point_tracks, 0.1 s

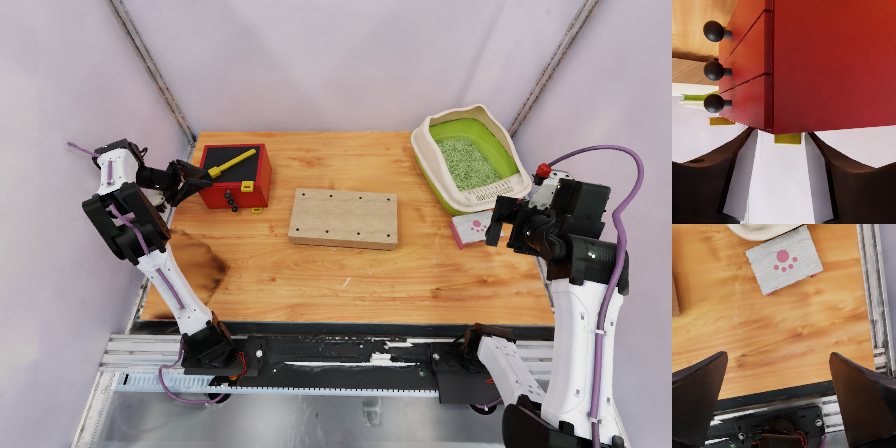R 375 24 673, 15 -23 96, 98 16 -12, 87. L -384 -131 924, 58 9 81, -50 -74 44, 42. Camera 854, -2 -50 -86
0: (538.4, 253.5, 0.558)
1: (486.4, 231.2, 0.680)
2: (539.0, 239.3, 0.667)
10: (161.8, 169.8, 0.827)
11: (200.7, 172.0, 0.937)
12: (207.5, 186.5, 0.910)

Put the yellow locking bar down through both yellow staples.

0: (538.5, 253.4, 0.558)
1: (486.3, 231.2, 0.679)
2: (539.0, 239.4, 0.667)
10: (161.7, 169.5, 0.826)
11: (200.9, 171.5, 0.936)
12: (207.7, 186.3, 0.908)
